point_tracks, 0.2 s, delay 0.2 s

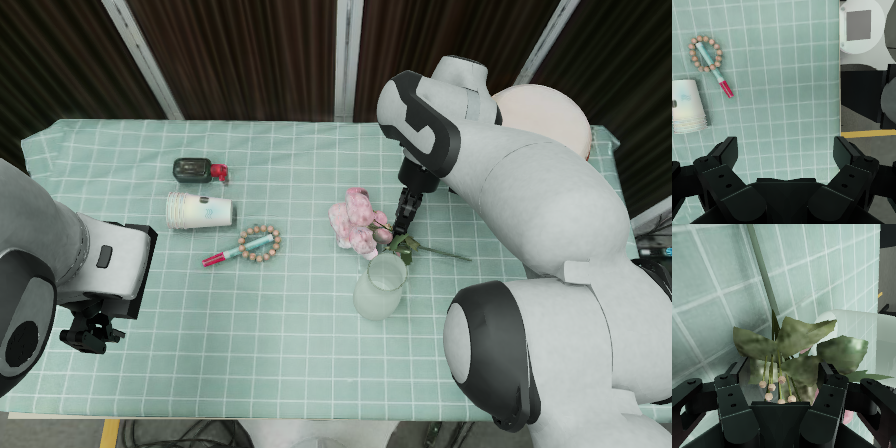R 116 18 905, -27 84 47, -24 41 -88, 58. L -269 95 603, -1 37 93, -9 92 -37, 85. Camera 896, 1 -35 -94
0: (419.0, 177.7, 0.849)
1: (399.2, 224.9, 0.939)
2: (394.2, 242.4, 0.871)
10: (78.2, 271.7, 0.492)
11: (114.1, 339.9, 0.583)
12: (135.3, 259.0, 0.623)

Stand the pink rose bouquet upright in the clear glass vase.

0: (418.5, 182.7, 0.846)
1: (396.8, 228.4, 0.937)
2: (392.3, 246.9, 0.869)
